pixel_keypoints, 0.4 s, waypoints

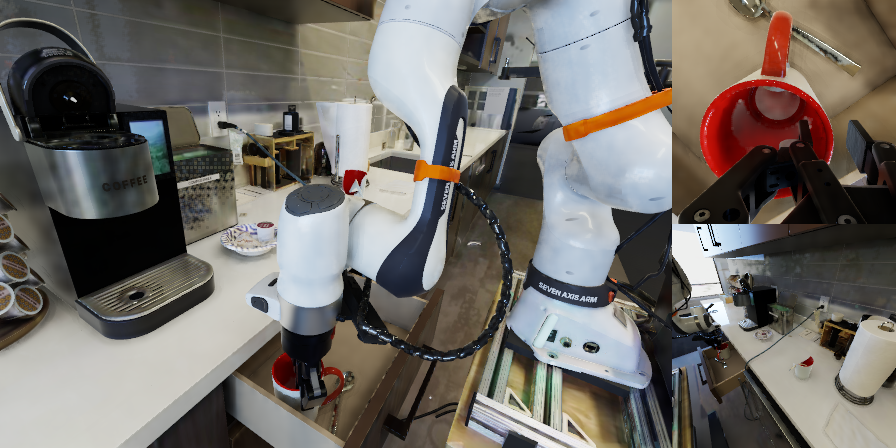R -50 276 526, -7 89 44, 31 44 -84, 34. Camera 590, 6 -91 -40

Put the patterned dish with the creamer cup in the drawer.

R471566467465640477473679468
